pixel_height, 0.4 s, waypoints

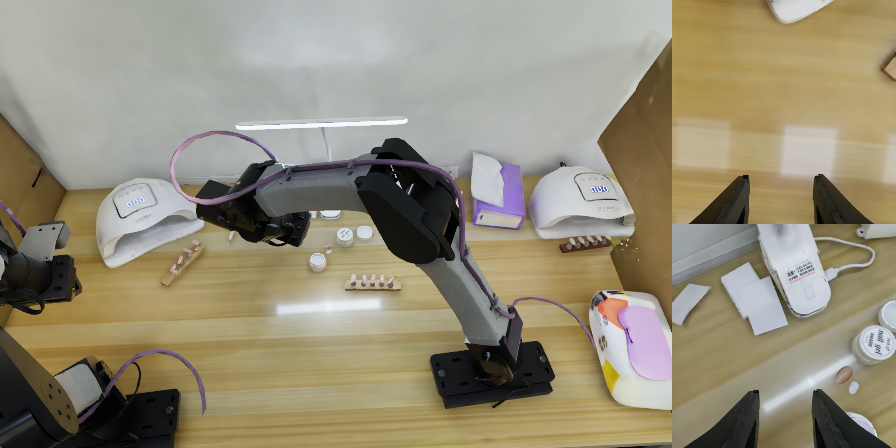R -79 678 533, 26 73 63, 91 4 -42, 27. L -452 649 358, -4 95 32, 99 -1 13, 32. Camera 781, 0 79 61, 100 0 0

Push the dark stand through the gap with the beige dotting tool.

R222225071501457493499 L065290131500500500501
